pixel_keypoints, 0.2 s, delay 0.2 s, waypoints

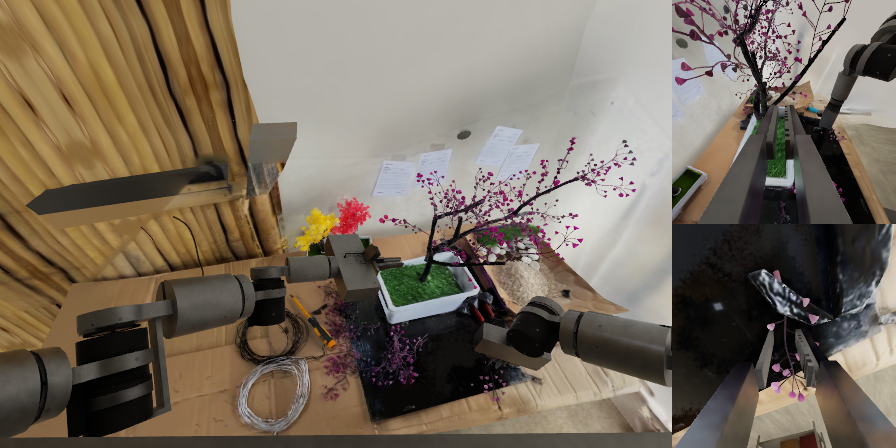R 418 371 850, 1 68 73, 94 25 -24, 19. L 136 87 721, 93 -2 37, 27 70 -66, 6. Base. Camera 911, -1 -68 -73

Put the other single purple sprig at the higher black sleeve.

R673682502650706501662712503 L511563501562564500558551500 B500500500
